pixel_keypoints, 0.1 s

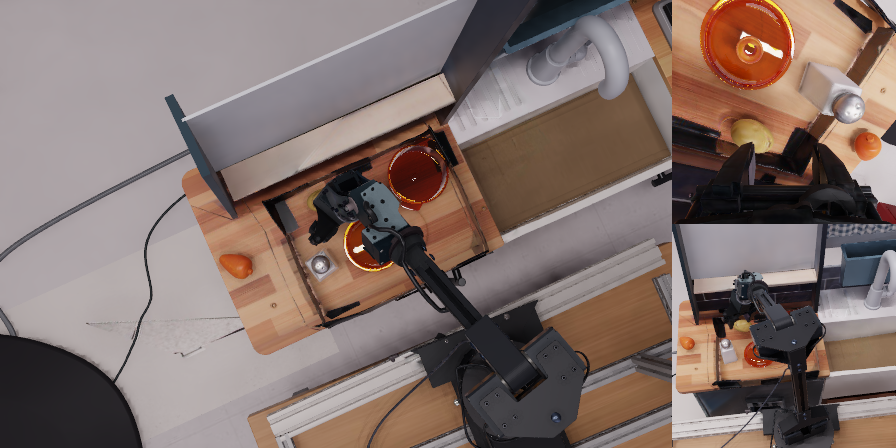R -6 -8 939, -26 11 96, -59 76 -25, 42. Camera 1029, 0 -7 -100

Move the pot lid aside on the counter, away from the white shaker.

R534500519534485517505538525
